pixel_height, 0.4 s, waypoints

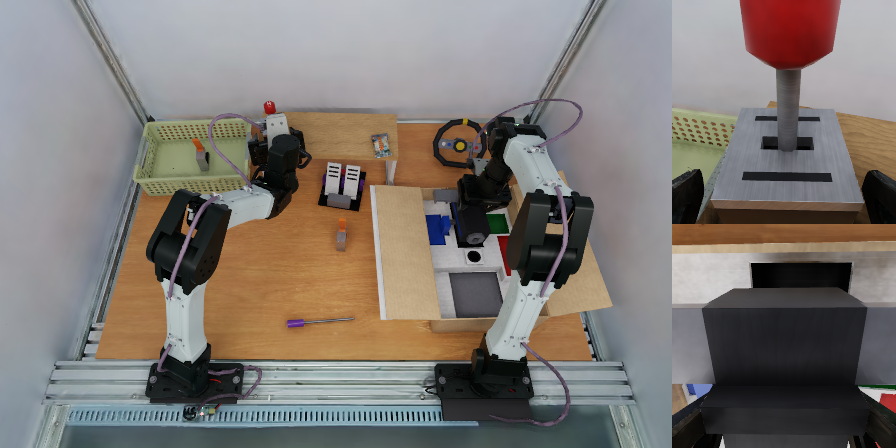R 323 857 543, -12 99 -1, 99 12 0, 60. L -155 787 712, -23 22 95, 97 0 23, 83. Camera 961, 0 86 50, 100 0 0

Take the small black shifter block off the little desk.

R473209104500500500484 L274135175500500500461
